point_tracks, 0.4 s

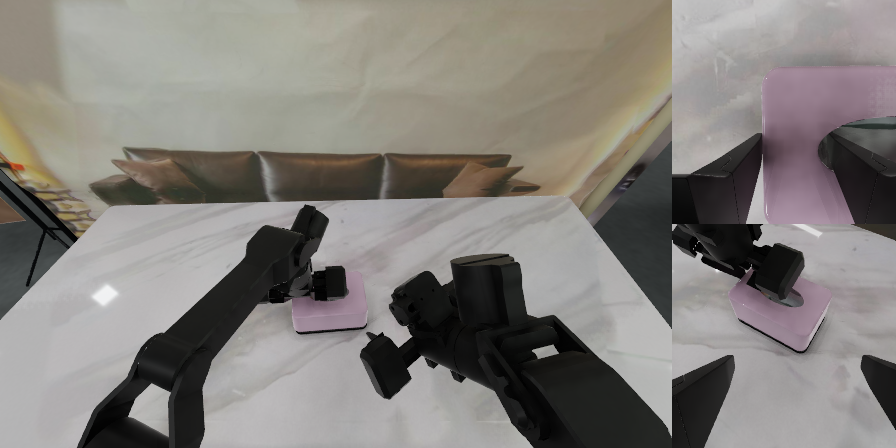R 90 152 431, -41 9 91, 81 -41 41, 85. L -75 154 603, -2 48 88, 100 -5 5, 42. Camera 617, -1 -71 -70
0: (455.5, 344.6, 0.322)
1: (367.8, 340.9, 0.410)
2: (417.1, 303.5, 0.453)
10: (295.5, 277.5, 0.497)
11: (315.9, 293.5, 0.604)
12: (287.3, 295.4, 0.601)

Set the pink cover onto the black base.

0: (455.5, 344.6, 0.322)
1: (367.6, 341.1, 0.409)
2: (417.3, 303.3, 0.453)
10: (295.9, 277.7, 0.500)
11: (315.6, 294.0, 0.607)
12: (288.6, 295.8, 0.604)
